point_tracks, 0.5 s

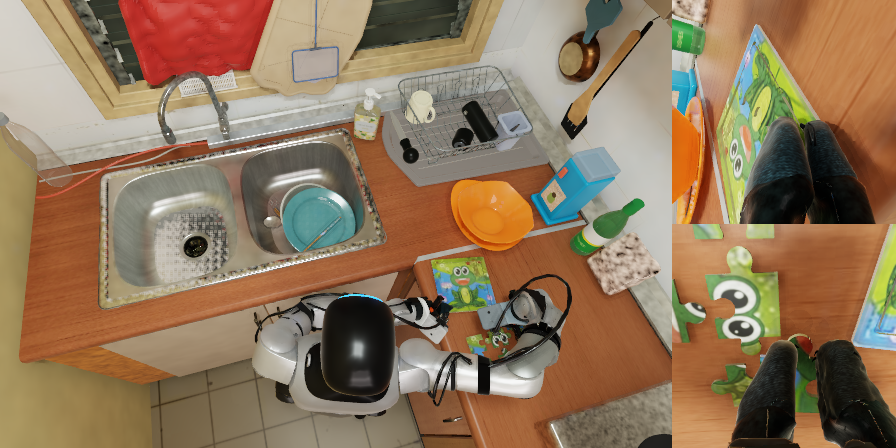R 415 242 979, -2 45 89, -19 -88 44, 12. L 290 219 1018, 88 7 46, -34 79 52, 0. Camera 1010, 2 -47 -88
0: (525.1, 308.7, 0.872)
1: (505.8, 327.8, 0.972)
2: (500.9, 315.1, 0.986)
10: (411.3, 310.5, 0.962)
11: (446.4, 311.6, 1.023)
12: (450.1, 306.3, 1.013)

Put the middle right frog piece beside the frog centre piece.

0: (542.3, 333.8, 0.852)
1: (520.5, 350.2, 0.952)
2: (515.9, 339.6, 0.964)
10: (406.4, 309.9, 0.977)
11: (437.7, 311.6, 1.048)
12: (441.6, 306.4, 1.038)
